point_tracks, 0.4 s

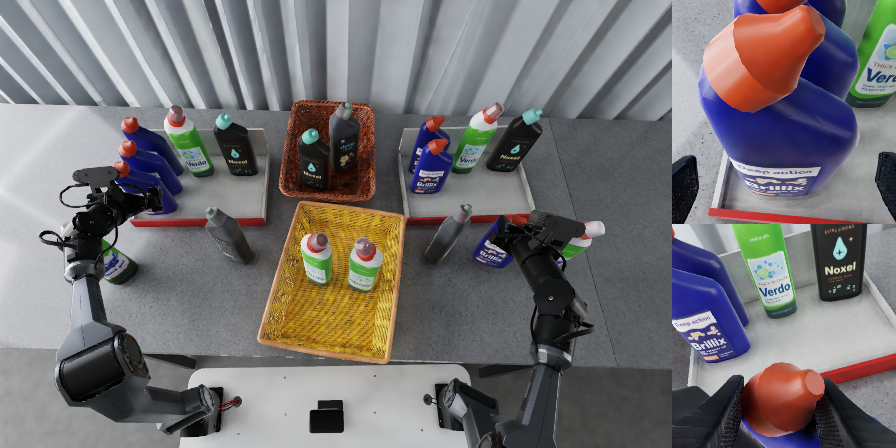R 363 0 783, 1 -58 81, 96 24 16, 38. L -466 -71 883, -8 -40 91, 99 -10 5, 99. Camera 926, 1 -44 -90
0: (536.6, 262.5, 0.686)
1: (499.6, 220.4, 0.778)
2: (524.4, 227.1, 0.788)
10: (112.3, 212.7, 0.774)
11: (161.7, 190.8, 0.886)
12: (109.5, 196.0, 0.880)

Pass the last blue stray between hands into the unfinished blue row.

0: (537.3, 263.3, 0.684)
1: (508.9, 222.5, 0.779)
2: (517.5, 224.8, 0.782)
10: (112.2, 212.7, 0.774)
11: (161.7, 190.7, 0.886)
12: (109.3, 195.9, 0.880)
